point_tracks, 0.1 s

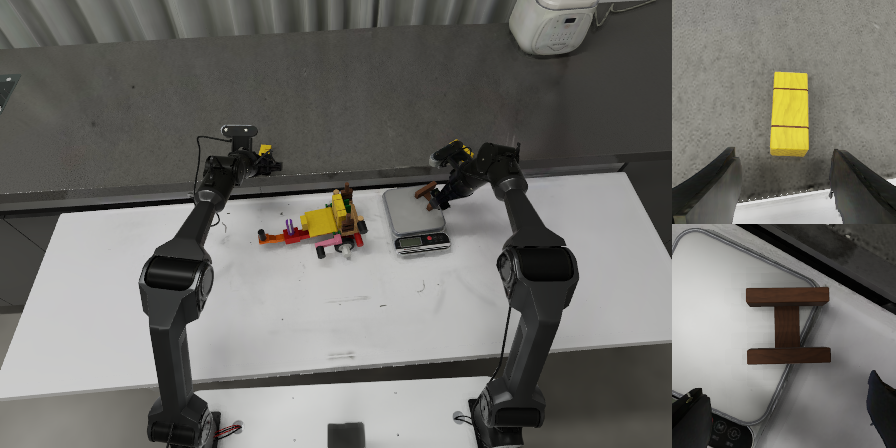R 276 -72 1008, -16 25 95, 81 -52 27, 87. L -200 -155 1027, 8 -23 97, 99 8 -7, 49. Camera 933, -2 -53 -85
0: (471.6, 177.0, 0.894)
1: (432.1, 205.6, 0.994)
2: (464.2, 183.8, 1.023)
10: (241.6, 166.8, 0.911)
11: (269.8, 163.2, 1.025)
12: (242.7, 161.4, 1.030)

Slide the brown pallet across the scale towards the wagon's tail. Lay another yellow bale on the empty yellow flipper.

0: (470.8, 177.5, 0.907)
1: (429.4, 203.5, 1.006)
2: (461.7, 183.1, 1.037)
10: (241.6, 166.9, 0.911)
11: (270.0, 163.3, 1.025)
12: (242.5, 161.5, 1.030)
